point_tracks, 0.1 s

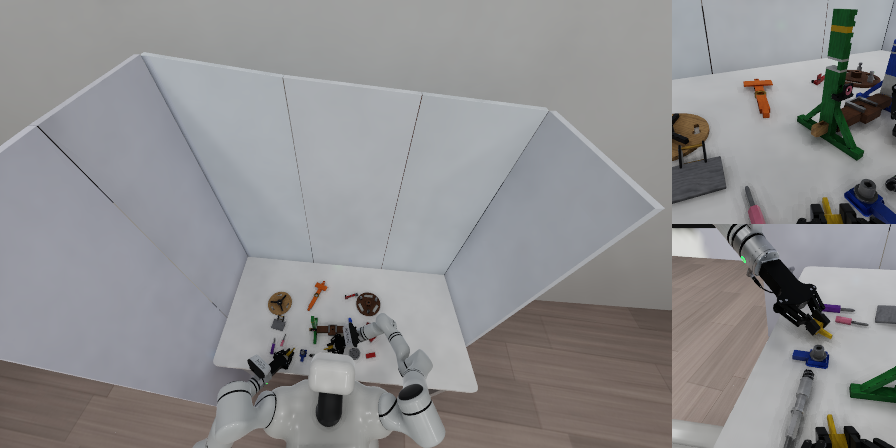R -27 584 1211, -75 51 42, -16 -76 63, 19. L -217 605 1202, 54 -22 81, 79 44 -42, 19. Camera 1334, -2 -63 -77
0: (349.8, 339.4, 1.160)
1: (330.9, 352.0, 1.198)
2: (329.7, 343.2, 1.223)
10: (270.4, 370.3, 1.104)
11: (292.7, 355.7, 1.193)
12: (286.7, 350.2, 1.210)

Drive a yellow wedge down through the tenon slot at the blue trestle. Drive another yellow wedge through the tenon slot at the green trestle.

0: (351.4, 338.5, 1.130)
1: (331.7, 349.1, 1.175)
2: (331.0, 344.5, 1.187)
10: (269.5, 365.8, 1.085)
11: (290.9, 351.7, 1.179)
12: (287.8, 348.9, 1.188)
